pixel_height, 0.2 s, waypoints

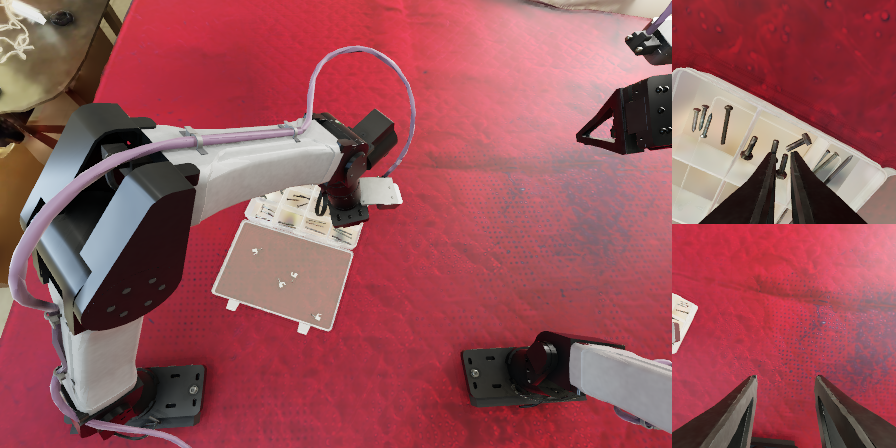R 342 273 246, -5 90 43, 99 -2 16, 41. L 42 529 252, 16 98 7, 18 4 -98, 10. Camera 562, 2 92 40, 100 -2 0

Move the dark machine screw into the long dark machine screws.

R570142263498481495469 L353202075503500497499
